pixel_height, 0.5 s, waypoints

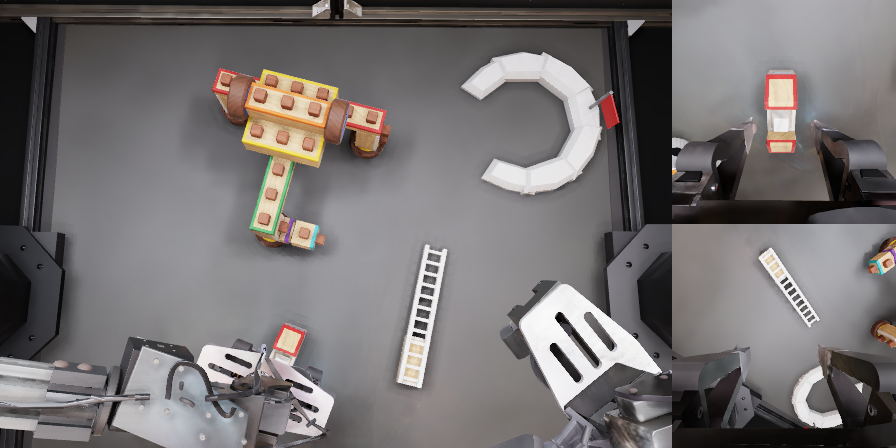R 171 435 -49, -14 99 5, -63 -13 77, 55. L -68 639 -89, 1 100 0, 93 -1 -36, 55. Camera 712, 0 99 14, 100 0 0

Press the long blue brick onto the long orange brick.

R537355278500500500501 L279367058500501500501
